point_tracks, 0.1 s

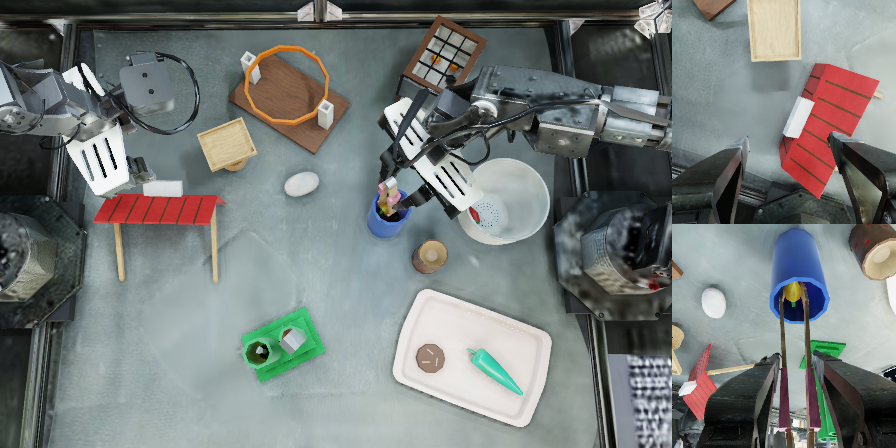R 74 -39 702, -33 36 87, 57 81 -12, 22. L -259 -94 694, 22 11 97, 39 90 -19, 64. Camera 845, 2 -21 -98
0: (436.6, 151.0, 0.597)
1: (382.8, 182.2, 0.705)
2: (401.4, 207.5, 0.699)
10: (74.3, 126.4, 0.578)
11: (149.0, 180.9, 0.686)
12: (128.1, 124.6, 0.702)

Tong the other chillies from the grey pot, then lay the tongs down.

0: (431.0, 159.1, 0.628)
1: (386.4, 194.8, 0.735)
2: (394.9, 206.3, 0.732)
10: (74.5, 126.4, 0.578)
11: (149.1, 181.2, 0.686)
12: (128.0, 124.3, 0.702)
